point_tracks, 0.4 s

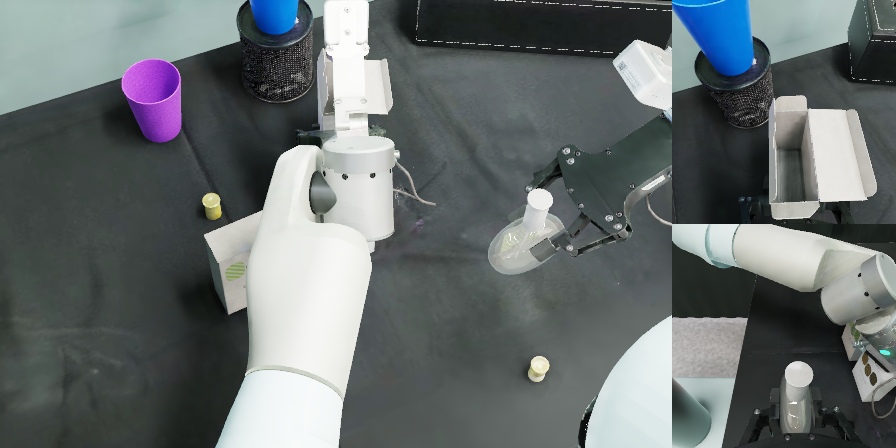R 168 4 880, -80 55 23, -40 -78 49, 28. L 2 -96 1120, -6 -27 96, 100 -7 4, 36. Camera 961, 0 -53 -85
0: (664.3, 147.2, 0.852)
1: (552.6, 251.9, 0.868)
2: (524.5, 207.1, 0.891)
10: (345.6, 157.0, 1.004)
11: (364.2, 131.5, 1.121)
12: (311.2, 135.0, 1.118)

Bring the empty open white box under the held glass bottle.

0: (664.3, 147.2, 0.852)
1: (544.3, 238.6, 0.875)
2: (532.5, 219.9, 0.885)
10: (344.4, 106.0, 0.936)
11: (363.8, 84.4, 1.053)
12: (310.6, 87.6, 1.051)
